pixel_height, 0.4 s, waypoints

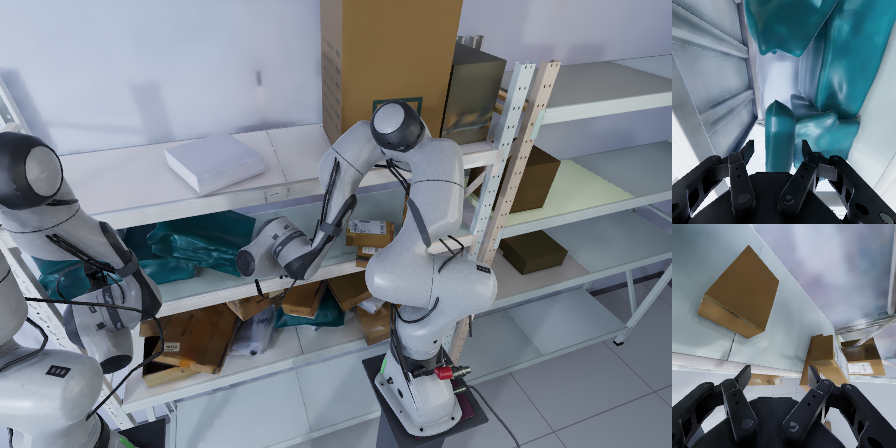R -80 842 921, 42 58 70, 62 -75 24, 88. L -658 721 746, -53 0 85, 0 100 0, 77. Camera 907, 0 61 80, 100 0 0

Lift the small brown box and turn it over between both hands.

R298261051484488563501 L097267187500500500499
